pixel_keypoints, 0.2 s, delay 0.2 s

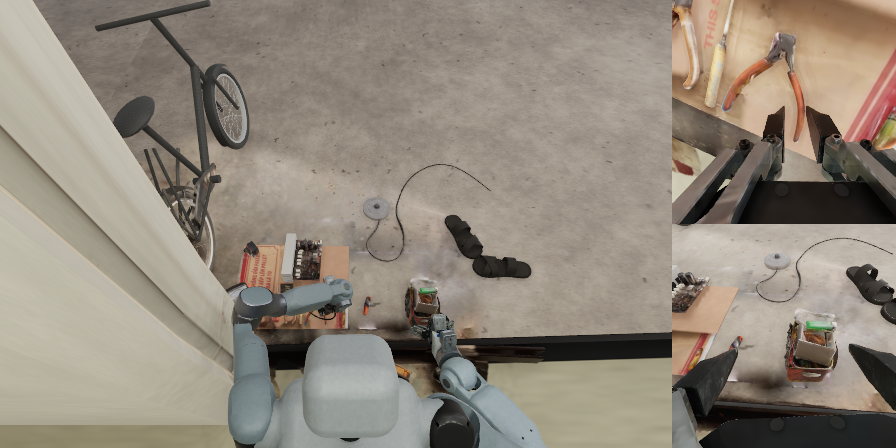R 320 323 1309, -7 -35 94, 99 -11 4, 101. L -54 389 1582, -23 49 84, 92 -17 35, 20. Camera 1548, -2 -57 -82

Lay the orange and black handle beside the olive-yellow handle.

R600667500 L494615473493626477481631474
